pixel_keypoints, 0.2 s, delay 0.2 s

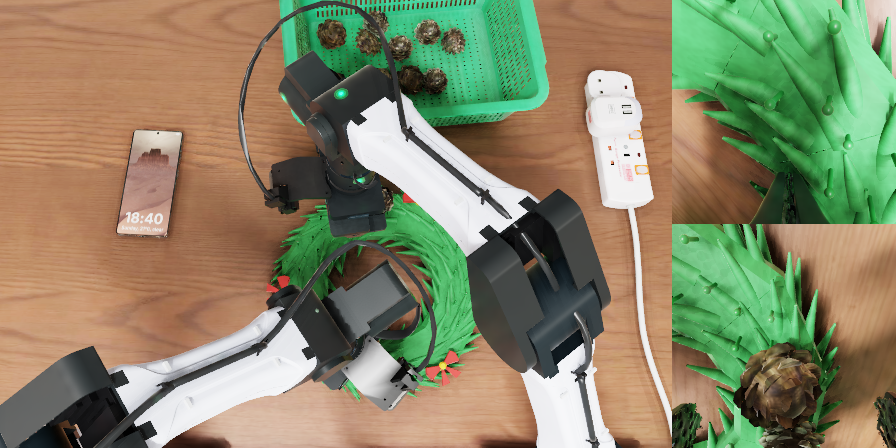R 17 -29 886, 0 33 94, -16 -93 33, 84. L 24 146 853, 21 18 96, -64 77 -1, 0. Camera 899, 1 -32 -95

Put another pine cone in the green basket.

R515413508519518509507424504 L489681521498696517508679519
